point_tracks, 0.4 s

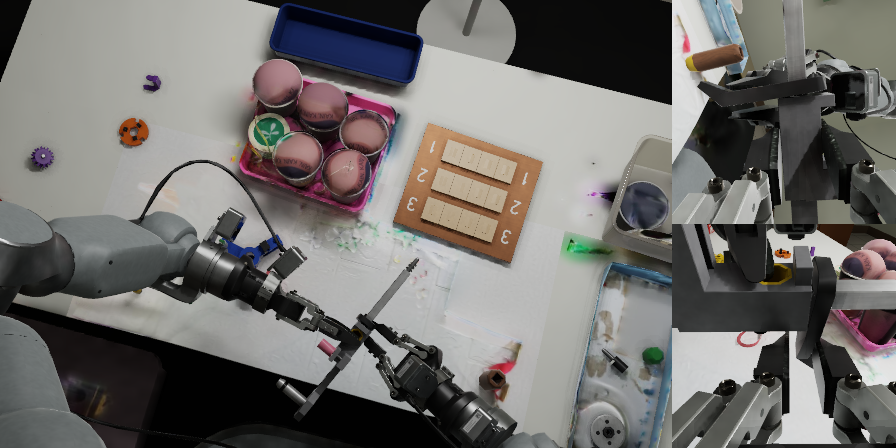R 42 145 1179, -66 -58 47, 66 -75 0, 17. L 23 160 1144, 89 46 -5, -2 -6 -100, 24. Camera 1317, 0 -22 -97
0: (425.1, 382.0, 1.123)
1: (356.6, 335.4, 1.179)
2: (373.7, 315.9, 1.179)
10: (276.3, 299.0, 1.150)
11: (352.6, 340.8, 1.122)
12: (352.7, 338.3, 1.166)

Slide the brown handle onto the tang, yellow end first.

0: (456.7, 434.4, 1.078)
1: (377.7, 392.6, 1.139)
2: (410.4, 355.8, 1.141)
10: (284.9, 298.5, 1.138)
11: (362.6, 335.5, 1.151)
12: (361.5, 329.0, 1.170)
